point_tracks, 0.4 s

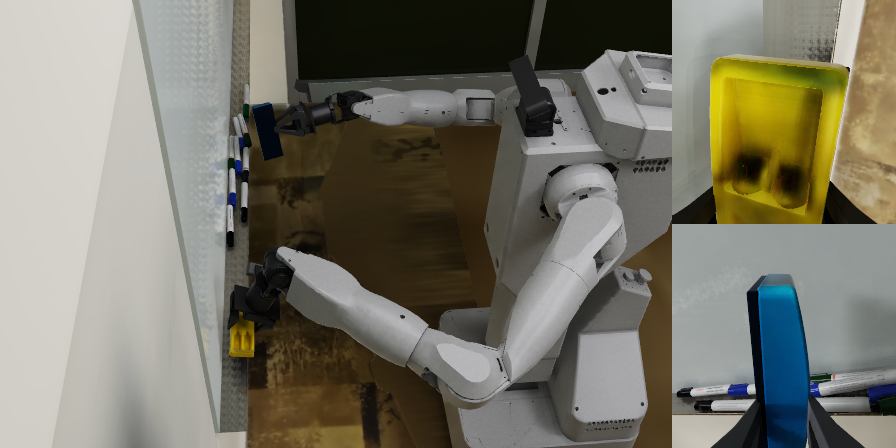R -156 -257 2282, -93 30 -21, -32 -37 87, 26. L -204 222 1877, -43 65 63, 90 26 35, 52. Base. Camera 1568, 0 -70 -72
0: (319.5, 114.5, 2.307)
1: (279.3, 129.2, 2.262)
2: (274.8, 124.4, 2.302)
10: (263.0, 293.2, 1.802)
11: (257.7, 329.8, 1.890)
12: (226.4, 322.7, 1.865)
base: (0.000, 0.000, 0.000)

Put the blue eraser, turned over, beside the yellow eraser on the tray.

0: (319.9, 116.0, 2.305)
1: (279.2, 130.4, 2.264)
2: (275.7, 126.4, 2.294)
10: (264.3, 301.4, 1.796)
11: (257.3, 337.3, 1.883)
12: (229.3, 331.1, 1.860)
